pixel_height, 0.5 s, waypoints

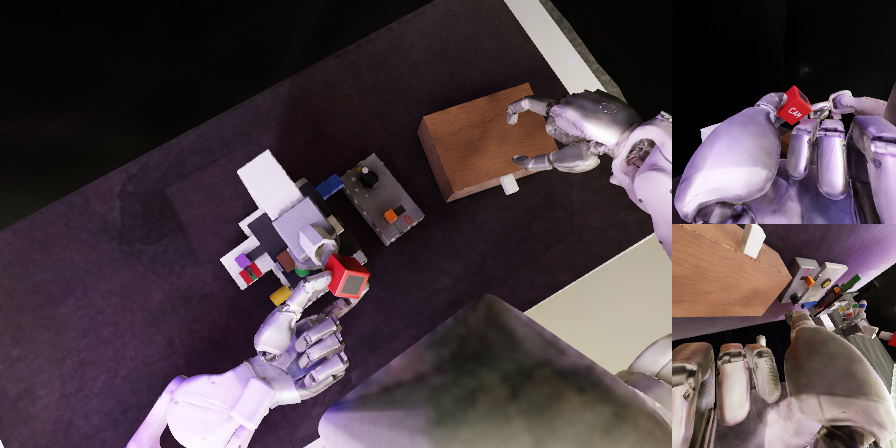R 283 776 294, -53 85 2, 7 7 -100, 50, tips -61 -64 200, -56 -121 199, -28 -76 100, -9 -79 93, 10 -87 83. L 7 626 58, 49 -57 66, 81 58 -11, 34, tips -51 75 197, -50 119 198, -23 75 103, -3 77 97, 16 85 87. Camera 952, 0 98 20, 100 0 0

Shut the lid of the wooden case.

R520140176499500500503t500499500i500501500m500500500 L337278316497495497486t500499500i500500500
